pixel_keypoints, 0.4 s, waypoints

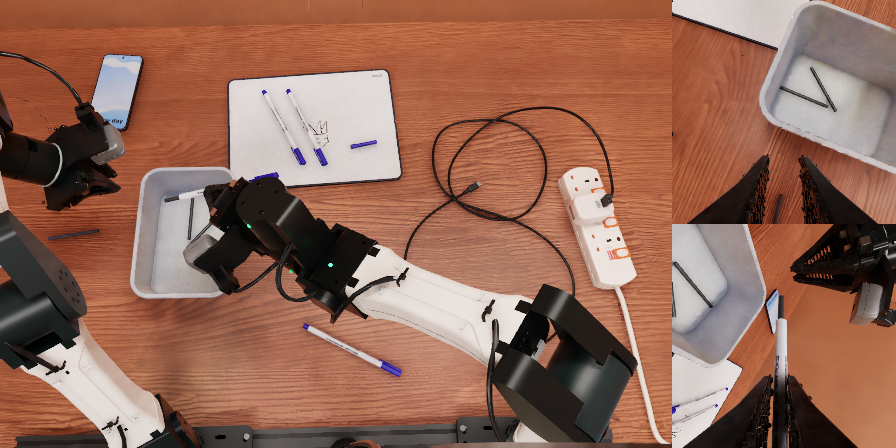R -161 -38 771, -70 -39 60, -45 -41 -79, 8. L -329 -63 846, 50 15 85, 36 86 -36, 19. Camera 905, 0 -35 -93

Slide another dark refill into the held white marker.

R413508481373460494361451503 L165428512246470516241441513
